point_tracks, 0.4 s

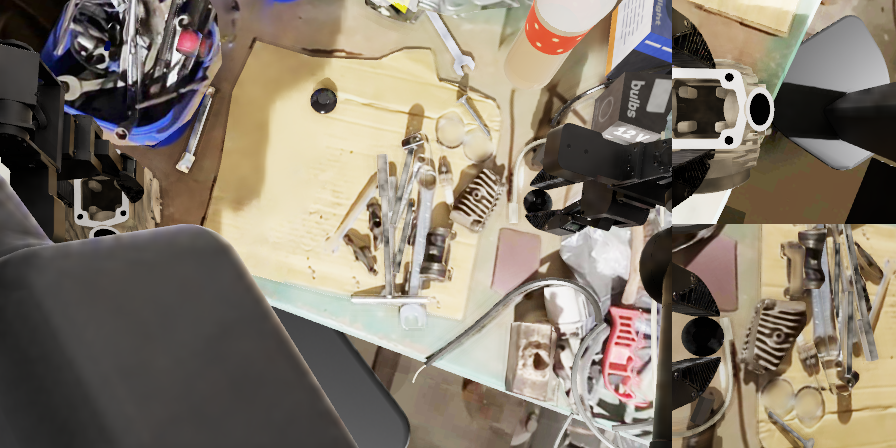R 266 -29 860, -35 9 93, 20 -97 17, 37. L -296 -37 841, 2 34 94, -100 9 -1, 69. Camera 901, 0 -17 -98
0: (609.1, 188.5, 0.748)
1: (537.8, 222.4, 0.855)
2: (544.1, 180.6, 0.864)
10: (64.7, 153.0, 0.728)
11: (67.9, 197.7, 0.840)
12: (138.0, 191.4, 0.841)

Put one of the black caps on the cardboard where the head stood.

0: (609.2, 188.8, 0.748)
1: (539.9, 209.0, 0.858)
2: (542.1, 194.2, 0.862)
10: (65.3, 154.8, 0.729)
11: (61.5, 200.9, 0.841)
12: (145.2, 193.3, 0.842)
